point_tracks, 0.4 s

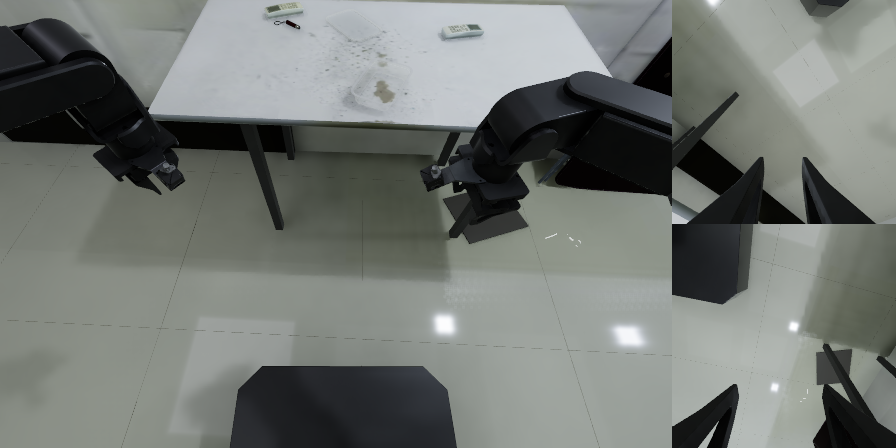R 222 -34 504, -1 50 86, -19 -85 49, 65. L -303 -72 526, -1 51 86, -64 66 -40, 29. Base. Camera 500, 1 -50 -86
0: (502.5, 153.1, 0.401)
1: (478.4, 224.8, 0.483)
2: (457.8, 184.0, 0.525)
10: (122.9, 130.4, 0.422)
11: (151.7, 191.8, 0.516)
12: (175.6, 175.1, 0.536)
base: (0.000, 0.000, 0.000)

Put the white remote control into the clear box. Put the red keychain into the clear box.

0: (502.4, 153.1, 0.401)
1: (478.5, 225.2, 0.483)
2: (457.5, 183.7, 0.526)
10: (123.0, 130.5, 0.423)
11: (151.4, 192.1, 0.516)
12: (175.9, 175.1, 0.536)
base: (0.020, -0.004, 0.000)
